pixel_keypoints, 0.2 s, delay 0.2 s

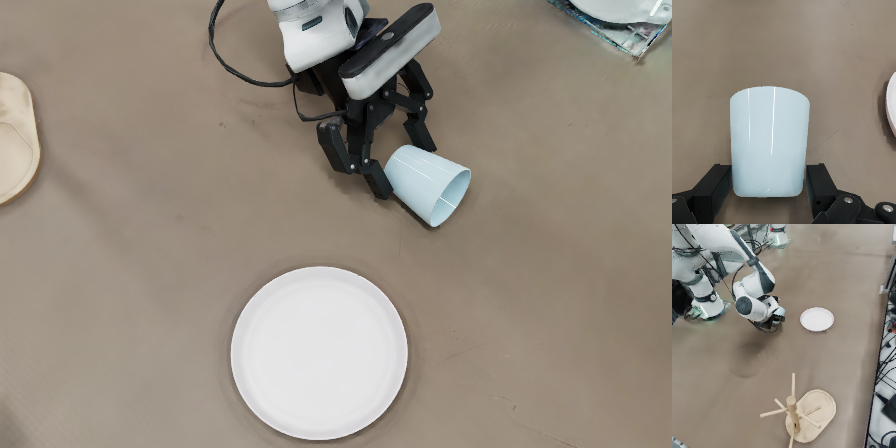R 82 -63 709, 46 73 51, -67 66 -33, 60. Camera 636, -1 -45 -89

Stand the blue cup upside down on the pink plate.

R546279440586394462565426480
